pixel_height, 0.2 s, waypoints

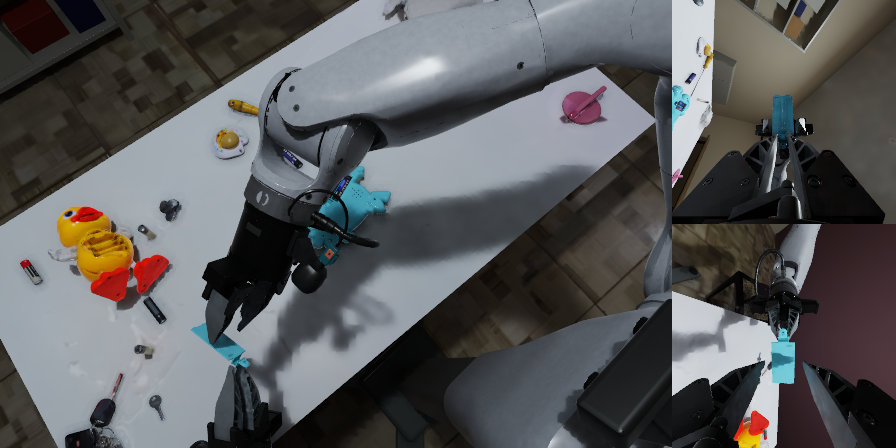R -118 491 36, -42 52 -75, -41 -84 -35, 45. L -105 507 -12, -4 -37 93, -40 -85 -35, 13. Camera 747, 0 95 31, 100 0 0

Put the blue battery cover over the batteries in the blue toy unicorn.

R228330254500500500501 L241373240500500500487
